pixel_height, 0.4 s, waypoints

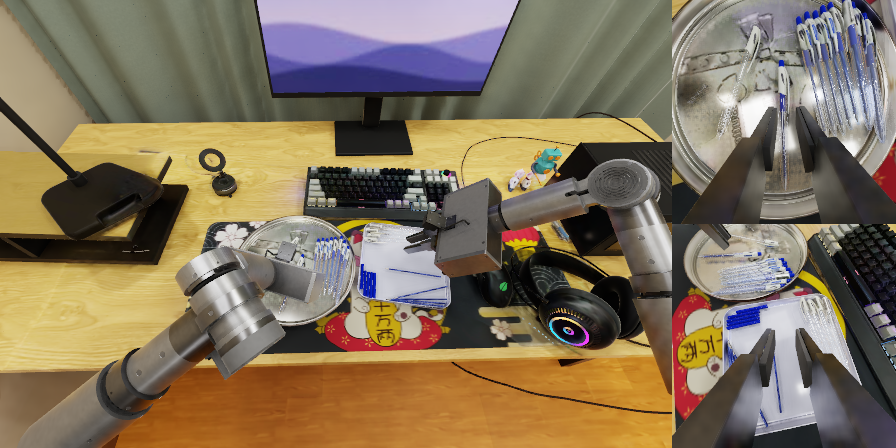R 148 484 301, -61 77 20, 31 0 95, 17. L -83 527 258, 13 89 43, 95 1 -30, 14. Camera 567, 0 81 58, 100 0 0

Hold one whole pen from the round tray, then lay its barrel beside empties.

R413244082500500500499 L289277033497497500501
